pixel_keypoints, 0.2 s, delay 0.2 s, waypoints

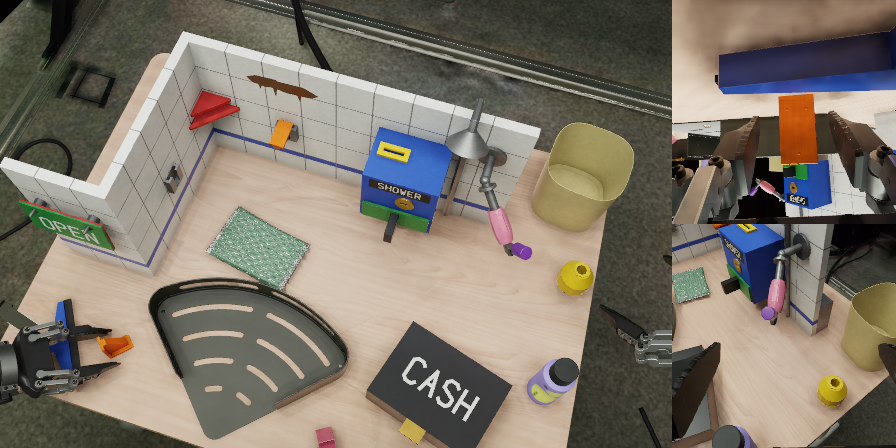R 329 65 790, -51 -42 75, 81 -54 25, 100. L -319 174 995, 80 -7 59, -38 -83 41, 45. Camera 994, 0 -43 -90

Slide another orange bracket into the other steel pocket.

R877671500755631499830541500 L185706499274671490277690508
